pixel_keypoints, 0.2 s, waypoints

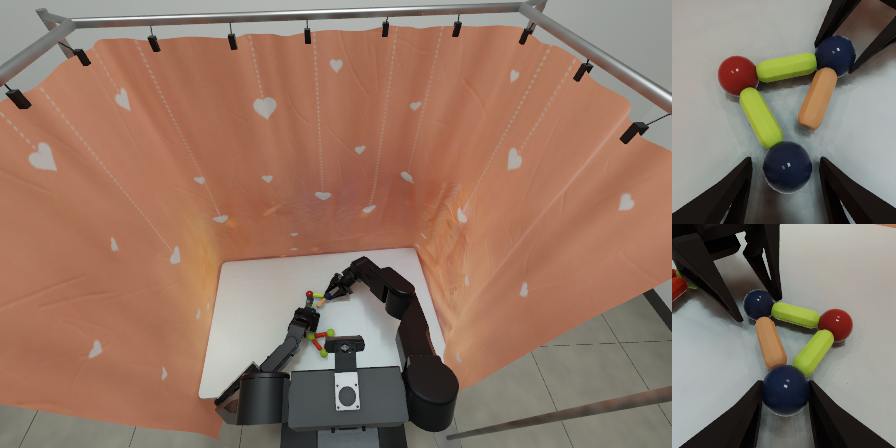R -30 318 1316, -76 63 12, -50 -70 51, 33. L -106 387 1272, 21 -8 97, 95 24 -19, 51. Camera 1252, -1 -63 -78

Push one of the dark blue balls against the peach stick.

R514581500495611503492600497 L467649500482635501469630499
